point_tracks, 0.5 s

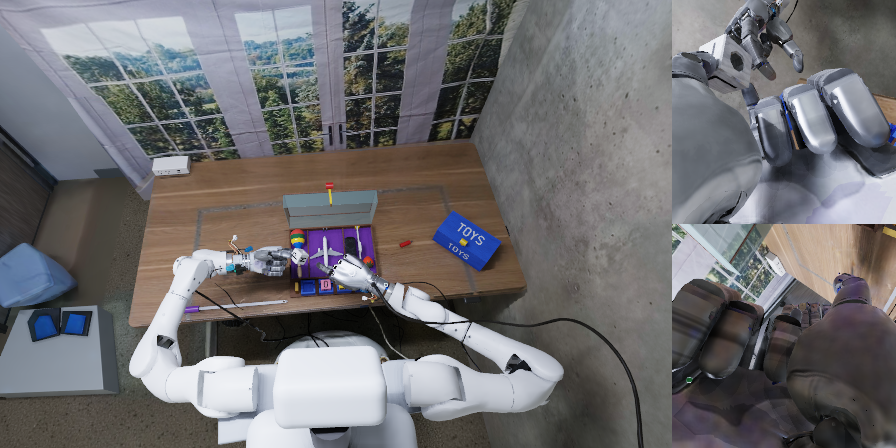R -27 150 1220, -47 -8 88, 58 73 37, 46, tips -49 -140 243, -45 -195 243, -15 -141 140, 8 -146 132, 23 -149 128. L -131 103 1182, 78 18 -60, 58 17 80, 33, tips -63 140 232, -63 182 232, -27 144 136, -6 144 133, 13 147 129. Camera 1353, 0 -51 -86
0: (346.0, 278.6, 1.114)
1: (321.6, 263.9, 1.208)
2: (333.7, 277.8, 1.232)
3: (-0.049, -0.140, 0.243)
4: (-0.045, -0.195, 0.243)
5: (-0.015, -0.141, 0.140)
6: (0.008, -0.146, 0.132)
7: (0.023, -0.149, 0.128)
10: (267.9, 248.8, 1.254)
11: (299.4, 258.1, 1.203)
12: (288.0, 256.4, 1.161)
13: (-0.063, 0.140, 0.232)
14: (-0.063, 0.182, 0.232)
15: (-0.027, 0.144, 0.136)
16: (-0.006, 0.144, 0.133)
17: (0.013, 0.147, 0.129)

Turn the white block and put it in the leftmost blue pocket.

0: (345.7, 278.3, 1.068)
1: (309.5, 261.3, 1.121)
2: (324.5, 265.9, 1.174)
4: (-0.046, -0.196, 0.243)
10: (267.9, 248.8, 1.254)
11: (295.9, 257.6, 1.190)
12: (291.6, 257.0, 1.174)
